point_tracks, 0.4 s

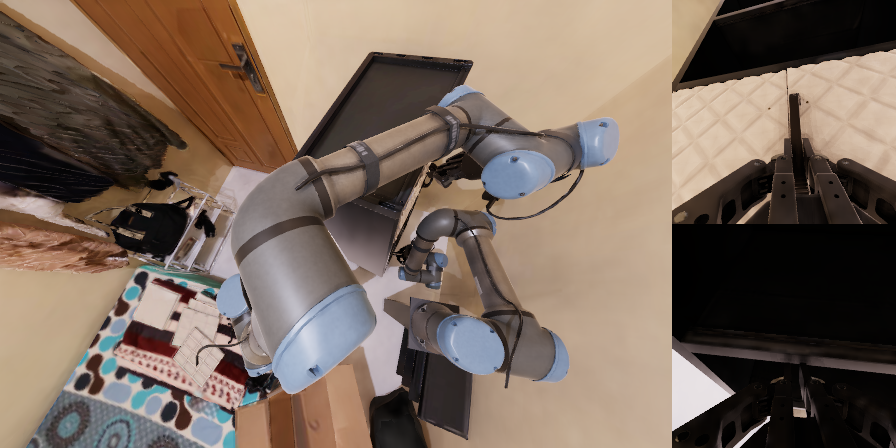R 394 200 1249, -55 3 83, 38 -88 28, 11. L 300 -159 582, -36 -10 93, -65 74 -17, 13. Camera 1598, -10 -33 -94
0: (411.2, 256.1, 1.149)
1: (394.6, 256.2, 1.245)
2: (395.9, 251.9, 1.254)
10: (472.9, 165.2, 0.470)
11: (429.9, 176.2, 0.579)
12: (435.9, 169.0, 0.585)

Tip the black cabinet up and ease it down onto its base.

0: (408.9, 257.0, 1.152)
1: (392.4, 256.9, 1.247)
2: (393.7, 252.7, 1.256)
10: (472.0, 168.1, 0.470)
11: (429.9, 176.4, 0.579)
12: (433.6, 172.0, 0.582)
